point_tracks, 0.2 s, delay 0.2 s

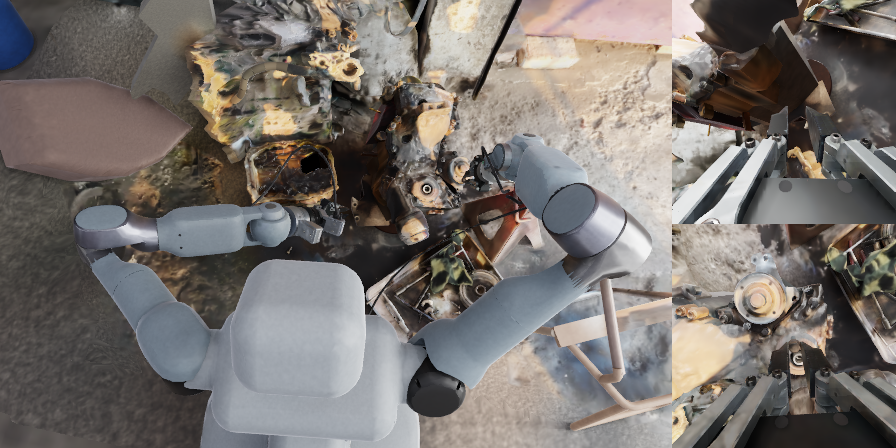R 351 -120 1260, -14 6 99, 0 100 -7, 13. L 31 -34 1316, 63 -12 77, -24 91 35, 18. Camera 1575, 1 -35 -94
0: (485.9, 171.8, 1.141)
1: (465.3, 173.7, 1.261)
2: (465.5, 185.6, 1.259)
10: (319.0, 216.6, 1.224)
11: (345.2, 218.0, 1.323)
12: (348.6, 205.8, 1.310)

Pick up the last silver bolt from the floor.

0: (490.7, 178.7, 1.169)
1: (468.7, 181.3, 1.287)
2: (472.0, 187.7, 1.288)
10: (305.2, 215.9, 1.268)
11: (319.0, 223.3, 1.383)
12: (328.5, 215.9, 1.372)
